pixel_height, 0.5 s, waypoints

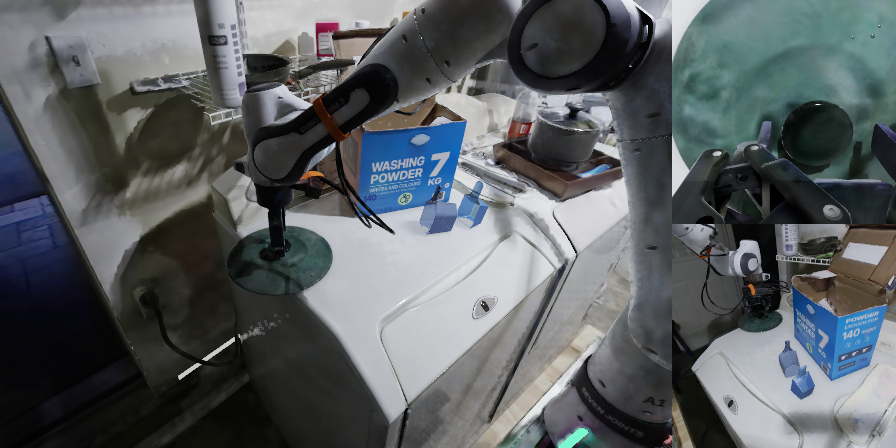R -124 517 654, 1 100 -2, 13 -3 -99, 76. Camera 558, 0 57 82, 100 -1 0

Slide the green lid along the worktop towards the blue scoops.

R279245036502500501446
